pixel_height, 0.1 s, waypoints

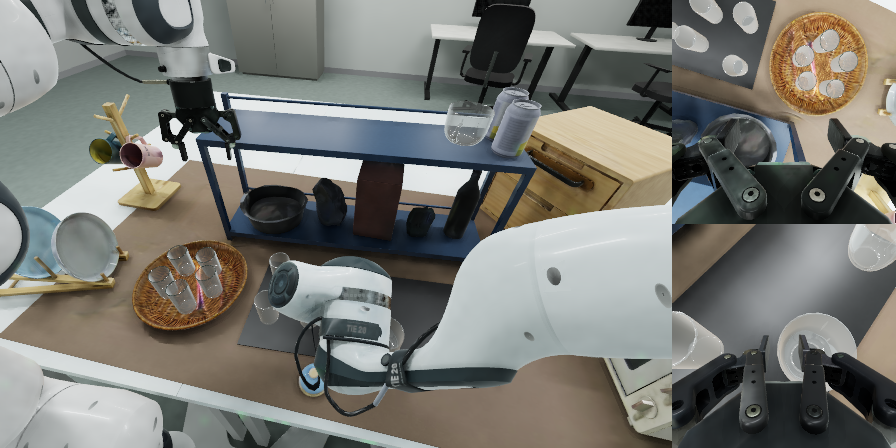R 113 635 360, 54 79 28, 48 -2 -88, 34. L -273 351 581, 0 99 -16, -99 -3 -16, 88. Camera 700, 1 68 73, 100 -2 0

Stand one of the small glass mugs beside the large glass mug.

R378320063502500501501
